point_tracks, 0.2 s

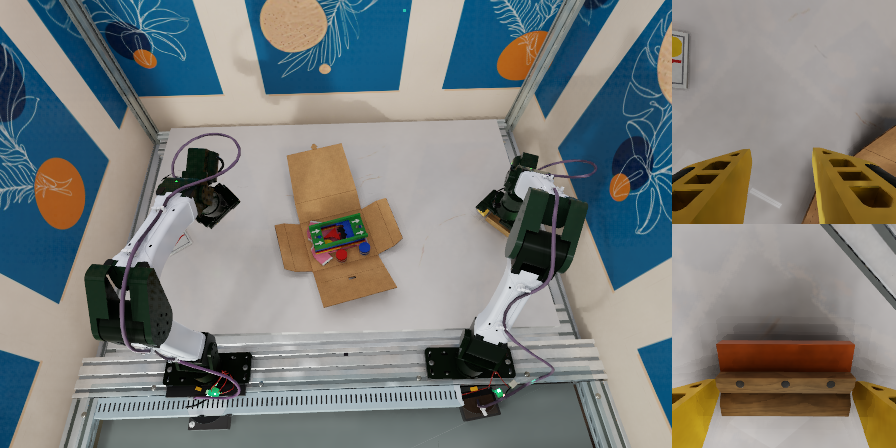R 457 -1 1077, 15 40 91, 67 63 -39, 93. L -283 -37 969, -2 8 100, 72 -69 7, 41. Camera 956, -2 -50 -86
0: (512.3, 204.7, 0.968)
1: (484.3, 211.1, 1.098)
2: (518.1, 236.9, 1.055)
10: (207.9, 202.6, 0.850)
11: (231.7, 201.0, 0.972)
12: (213.7, 217.7, 0.967)

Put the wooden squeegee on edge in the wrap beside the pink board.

0: (512.3, 204.7, 0.968)
1: (487.7, 213.8, 1.094)
2: (514.4, 234.0, 1.060)
10: (208.0, 202.6, 0.850)
11: (231.7, 201.0, 0.972)
12: (213.7, 217.7, 0.967)
